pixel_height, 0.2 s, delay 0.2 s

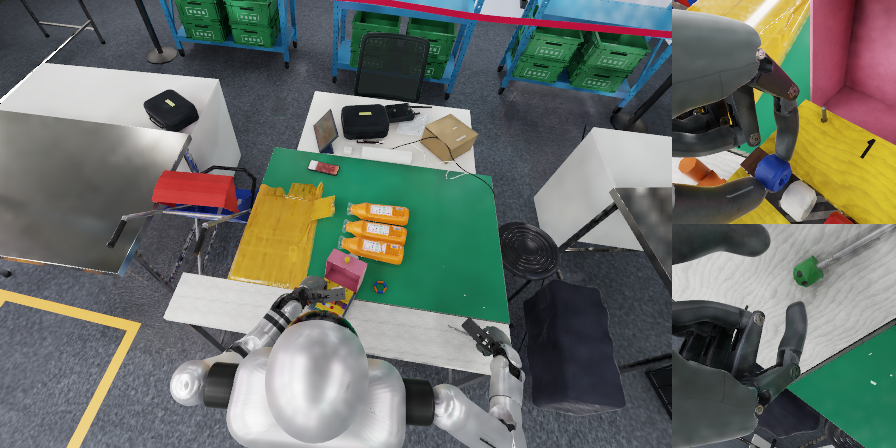R 585 1291 324, -19 96 23, 45 -12 88, 35, tips 16 99 122, 8 133 140, -4 97 79, -24 102 82, -45 98 76. L -16 1270 489, 35 93 6, -44 22 -87, 17, tips 5 -109 111, -4 -127 140, -11 -95 78, -31 -98 78, -52 -94 71. Camera 1341, 2 84 54, 100 -3 0

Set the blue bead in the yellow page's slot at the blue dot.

R480339050500500500504i500500500r500500500 L323295061500500500483t500500500i500499500
